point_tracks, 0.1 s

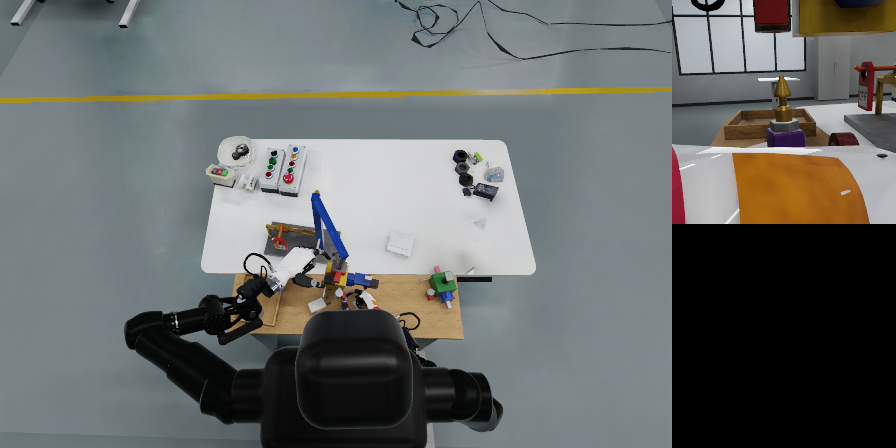R 23 256 1191, -98 -21 -2, 17 -87 46, 20, tips -70 114 181, -80 165 200, -69 120 144, -87 119 134, -108 124 126. L -33 143 1076, 87 38 31, 21 -87 45, 77, tips -1 123 175, -1 219 179, 17 144 132, 32 153 122, 53 161 116. Camera 1237, -1 -44 -90
0: (379.0, 309.7, 1.194)
1: (342.1, 308.3, 1.182)
2: (344.1, 296.4, 1.201)
3: (-0.070, 0.114, 0.181)
4: (-0.080, 0.165, 0.200)
5: (-0.069, 0.120, 0.144)
6: (-0.087, 0.119, 0.134)
7: (-0.108, 0.124, 0.126)
10: (287.6, 258.4, 1.038)
11: (328.3, 257.6, 1.097)
12: (320.9, 288.1, 1.054)
13: (-0.001, 0.123, 0.175)
14: (-0.001, 0.219, 0.179)
15: (0.017, 0.144, 0.132)
16: (0.032, 0.153, 0.122)
17: (0.053, 0.161, 0.116)

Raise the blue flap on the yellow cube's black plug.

0: (378.9, 309.6, 1.194)
1: (342.5, 305.4, 1.186)
2: (343.6, 299.1, 1.196)
10: (289.0, 258.8, 1.039)
11: (329.8, 257.3, 1.100)
12: (322.0, 289.3, 1.054)
